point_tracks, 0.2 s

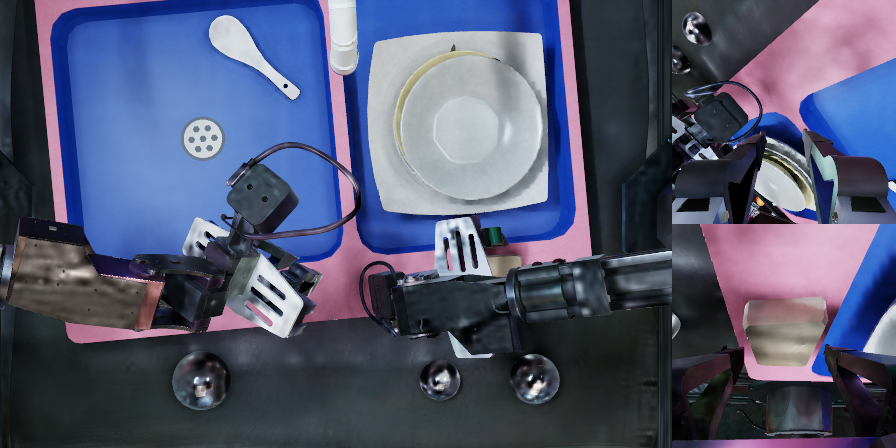R 199 59 800, 56 -9 82, -15 -99 -1, 61. L -37 48 729, 56 -5 83, -72 -52 46, 28. Camera 859, 1 1 -100
0: (462.9, 290.8, 0.701)
1: (509.3, 307.5, 0.800)
2: (499.3, 239.5, 0.800)
10: (224.0, 282.3, 0.630)
11: (286.1, 256.3, 0.740)
12: (317.3, 281.2, 0.718)

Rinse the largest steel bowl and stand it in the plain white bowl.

0: (465.1, 290.9, 0.693)
1: (512.0, 308.9, 0.791)
2: (501.9, 239.1, 0.791)
10: (191.7, 316.4, 0.642)
11: (257.3, 274.2, 0.750)
12: (289.8, 308.5, 0.729)
